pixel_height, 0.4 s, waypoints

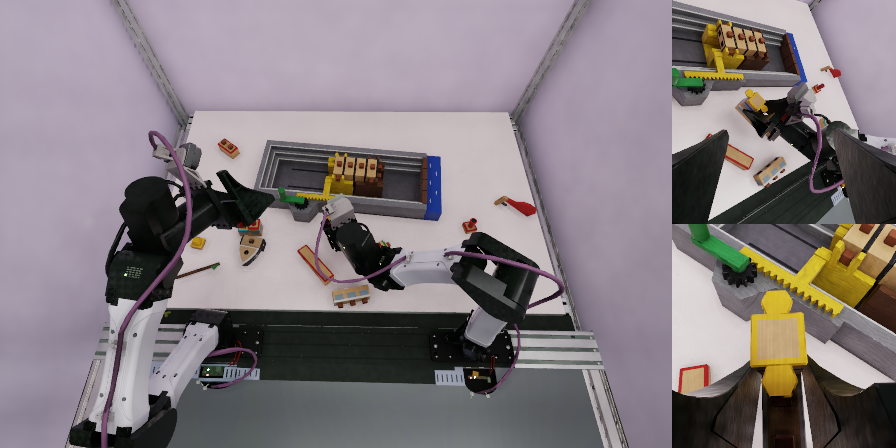R -17 832 460, -42 29 86, 88 -12 47, 31. L -168 581 377, 57 24 79, 73 -59 -35, 87. Camera 935, -1 88 48, 100 2 0

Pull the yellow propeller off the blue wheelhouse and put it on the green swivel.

R339208156537480481469 L257198358491504494499
